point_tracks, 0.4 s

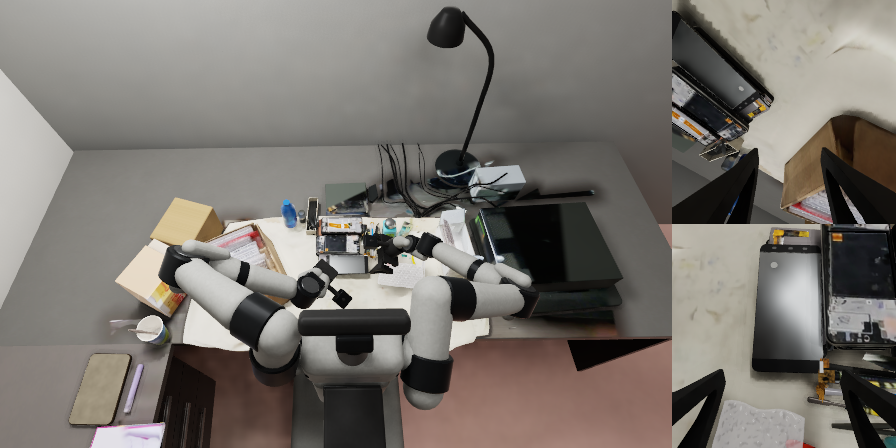R 121 121 1281, -61 43 67, -3 -85 52, 89. L -53 174 1160, -5 20 98, -64 75 -18, 49. Camera 1226, -1 -52 -85
0: (396.8, 245.9, 1.201)
1: (372.8, 274.4, 1.253)
2: (370.3, 245.6, 1.310)
10: (318.8, 278.3, 1.042)
11: (311.5, 289.1, 1.154)
12: (325.9, 271.9, 1.166)

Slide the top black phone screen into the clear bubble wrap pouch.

0: (392.9, 248.3, 1.214)
1: (369.4, 276.3, 1.267)
2: (367.3, 247.7, 1.323)
10: (318.7, 278.2, 1.043)
11: (311.2, 289.2, 1.154)
12: (325.9, 271.6, 1.167)
